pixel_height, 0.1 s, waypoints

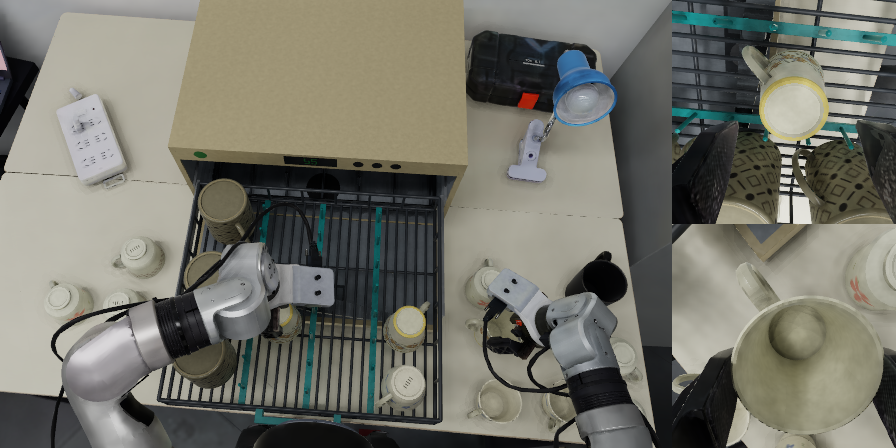R 257 850 193, -34 93 14, 65 12 75, 65. L -85 760 202, 10 99 0, 2 0 -100, 66. Camera 958, 0 92 40, 100 0 0

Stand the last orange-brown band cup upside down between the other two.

R507313159506508521485 L282298230500502477504
